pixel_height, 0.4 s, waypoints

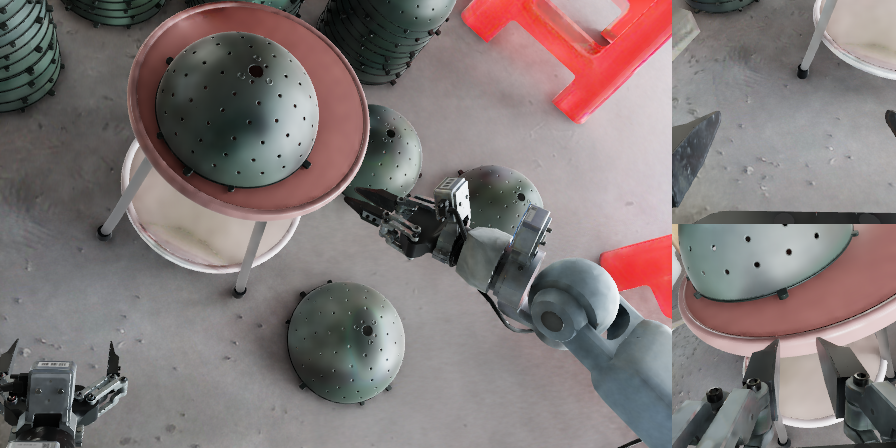R 276 698 323, -73 45 52, 66 23 72, 25. L -58 813 133, -2 59 81, 100 -2 3, 101. Camera 1028, 31 88 36, 94 -33 0

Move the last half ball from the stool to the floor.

R320168330521479484501
